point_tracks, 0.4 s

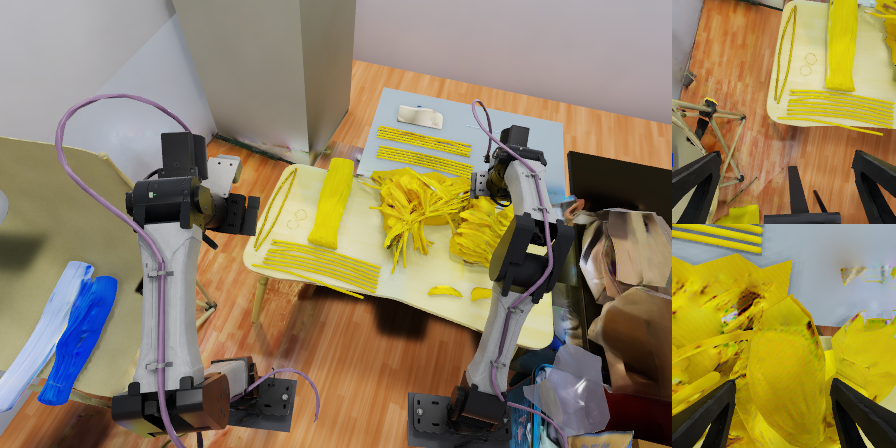R 412 -79 1015, 15 21 97, 98 11 -18, 66. L -200 -19 708, 5 3 100, 99 12 -6, 90. Camera 919, 2 -51 -86
0: (501.5, 180.1, 0.900)
1: (472.6, 193.1, 1.023)
2: (506.3, 196.1, 1.008)
10: (203.2, 209.2, 0.588)
11: (257.7, 217.3, 0.705)
12: (200.7, 210.1, 0.711)

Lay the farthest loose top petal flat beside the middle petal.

0: (502.1, 180.3, 0.896)
1: (473.0, 194.0, 1.019)
2: (506.9, 197.1, 1.004)
10: (203.2, 209.2, 0.588)
11: (257.8, 217.3, 0.705)
12: (200.7, 210.1, 0.711)
